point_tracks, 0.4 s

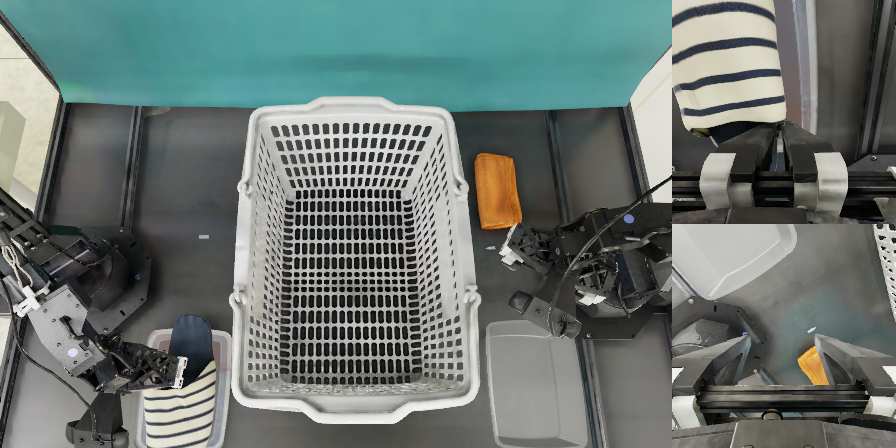R 315 81 809, -3 35 94, -87 -47 15, 62. L -304 249 862, 10 37 92, -99 -8 14, 1. Camera 953, 0 -35 -94
0: (570.6, 253.0, 0.696)
1: (560.1, 288.1, 0.803)
2: (511.7, 262.6, 0.815)
10: (120.7, 363.6, 0.751)
11: (149.4, 371.4, 0.863)
12: (161.3, 372.9, 0.860)

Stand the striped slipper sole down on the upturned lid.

0: (559.7, 215.6, 0.723)
1: (555.2, 252.9, 0.828)
2: (505.1, 234.5, 0.840)
10: (122.9, 365.2, 0.770)
11: (151.0, 372.1, 0.883)
12: (161.9, 373.7, 0.880)
